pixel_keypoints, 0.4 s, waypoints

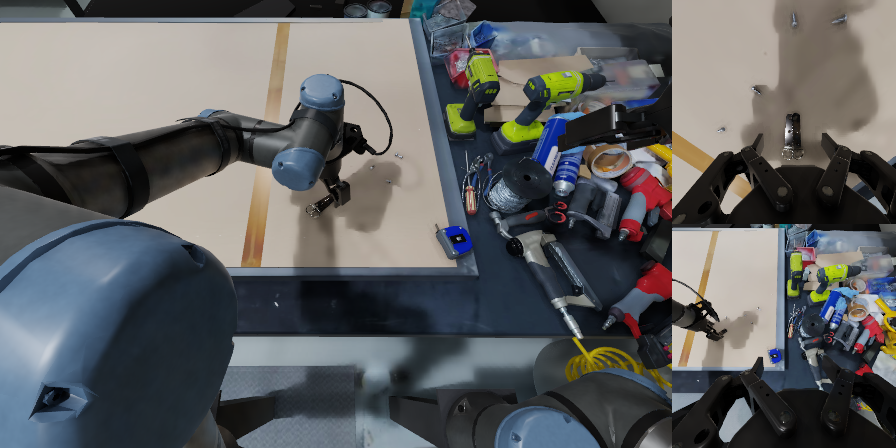R 347 -108 414, -1 1 100, 100 -2 1, 87. L -25 -77 785, 0 46 89, 66 67 -34, 88. Camera 692, 1 -46 -89

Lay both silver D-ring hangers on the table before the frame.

L495411518502466527488445505
